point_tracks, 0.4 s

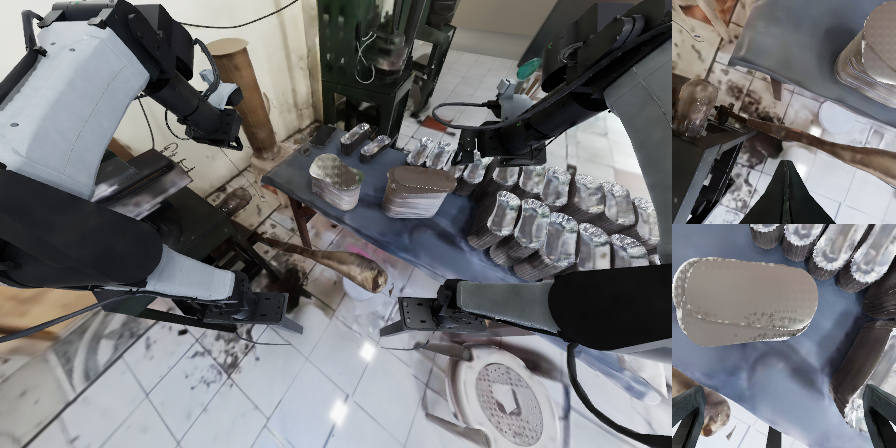R 315 -139 415, 3 12 99, 100 5 -4, 98. L -241 -193 462, 12 11 99, 98 15 -14, 0. Camera 545, -2 -55 -83
0: (533.7, 127.2, 0.296)
1: (451.4, 160.3, 0.418)
2: (506.4, 162.3, 0.413)
10: (196.0, 111.0, 0.343)
11: (241.6, 145.7, 0.460)
12: (234.2, 144.9, 0.463)

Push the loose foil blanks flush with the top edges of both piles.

0: (515.9, 140.0, 0.311)
1: (441.9, 166.6, 0.433)
2: (495.4, 169.6, 0.427)
10: (224.9, 112.4, 0.390)
11: (264.0, 143.1, 0.503)
12: (257.9, 142.0, 0.508)
